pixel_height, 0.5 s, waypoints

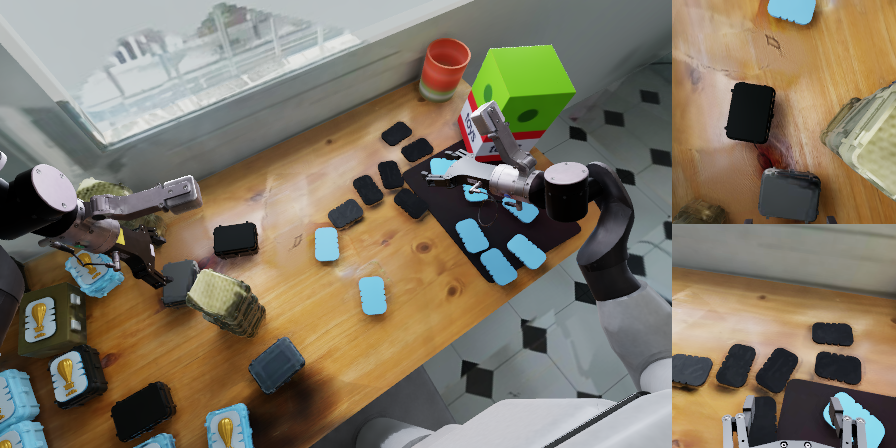R 227 646 446, -57 57 60, 73 2 68, 71. L -301 617 224, 19 98 9, 35 2 -94, 70. Camera 772, 1 90 43, 100 -1 0

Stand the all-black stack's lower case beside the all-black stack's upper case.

L222228093499521494501
